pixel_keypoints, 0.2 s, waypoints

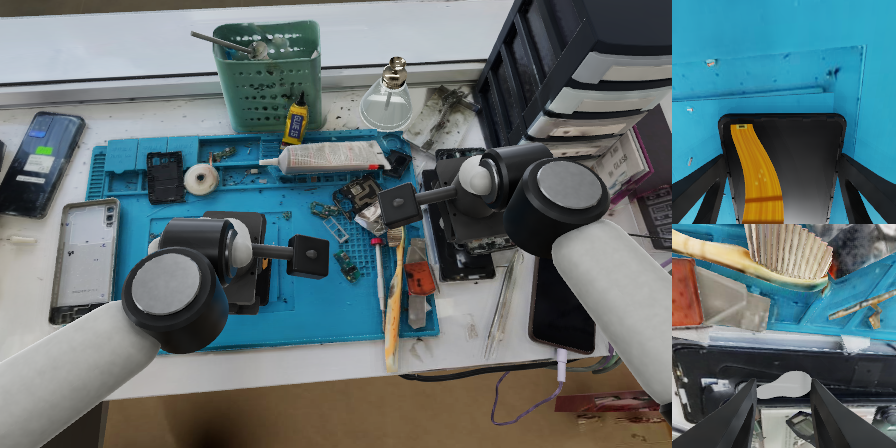R 156 1 594, -3 38 93, -17 -91 37, 34. L -119 66 565, -2 37 93, -2 93 -37, 69. Camera 568, 2 -38 -92

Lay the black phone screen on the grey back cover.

R648423456621515466613469461 L383529463397620477408529468
